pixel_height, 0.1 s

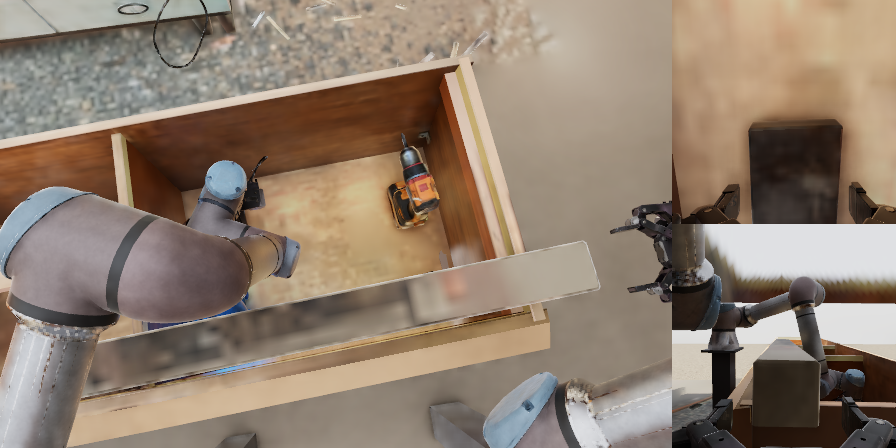R 445 780 115, -98 4 -19, -19 0 98, 88. L -282 1211 272, -25 97 -5, 20 0 -98, 87. Camera 1229, 0 98 22, 100 0 0

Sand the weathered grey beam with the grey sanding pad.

R621260448500500500500 L220221032500500500501
